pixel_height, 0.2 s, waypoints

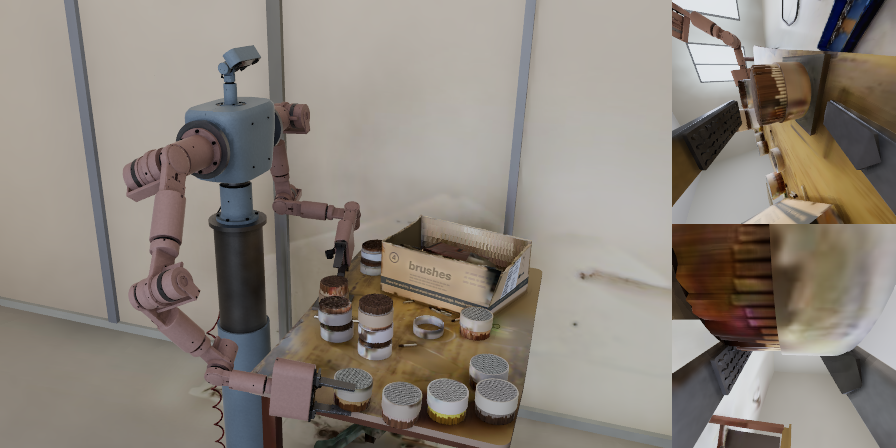R 29 908 1270, 99 11 -12, 11 -99 -2, 61. L 8 881 1930, -16 41 -90, 8 91 41, 81. Camera 953, 0 34 94, 100 0 0

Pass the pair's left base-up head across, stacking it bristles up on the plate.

R350385081506500503460 L338274073500500501500
